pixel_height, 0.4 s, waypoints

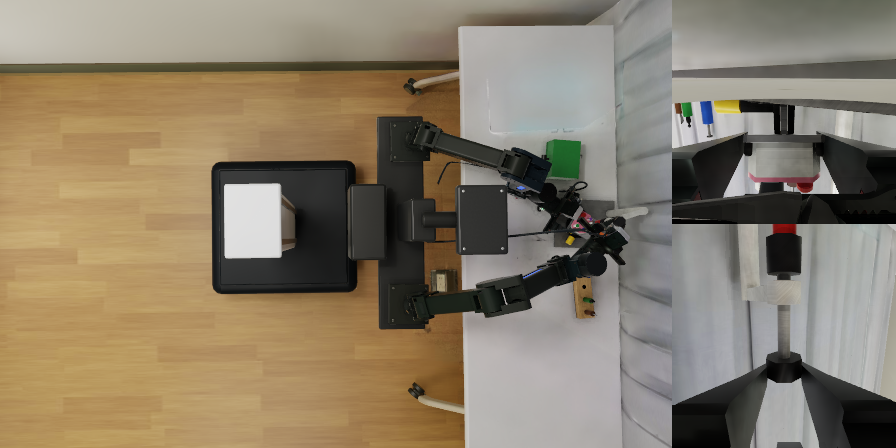R 811 1699 40, 72 18 67, -68 0 73, 28. L 793 1929 47, 83 14 -53, 54 0 84, 68. Camera 1983, 2 100 2, 100 -2 0

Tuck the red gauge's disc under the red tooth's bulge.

R619223287501501500488 L573222054499500499481
